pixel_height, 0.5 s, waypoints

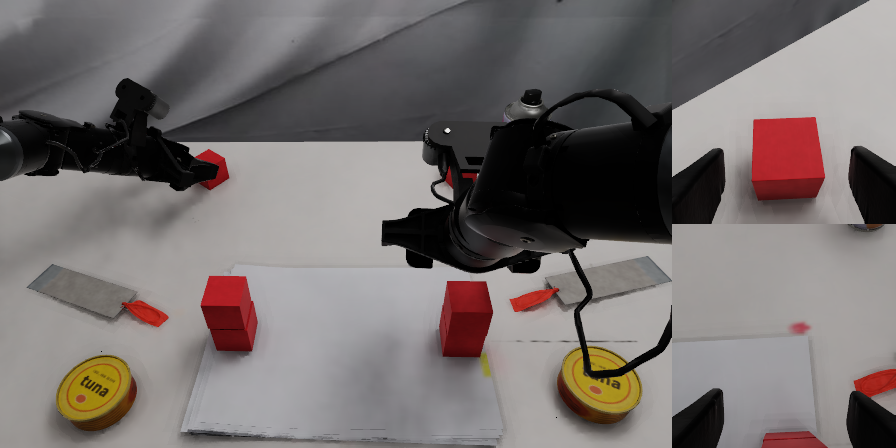R 114 375 352, 6 84 54, 99 0 -11, 66. L -235 439 615, 56 57 60, 74 0 -68, 69. Camera 488, -3 69 73, 100 4 0

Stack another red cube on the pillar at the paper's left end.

R454179089532533491500 L206166027501499502501
